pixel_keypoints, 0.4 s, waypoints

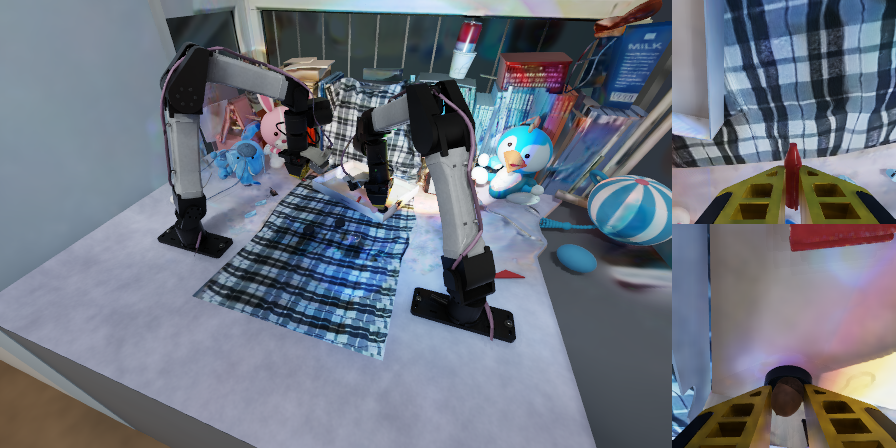R 137 -61 872, 16 83 54, 38 -55 74, 18. L -107 -145 875, 0 77 64, -49 56 -67, 6. Camera 532, -1 -77 -63

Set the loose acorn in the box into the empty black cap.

R542413499545473504547466494 L461371500463430503466426497
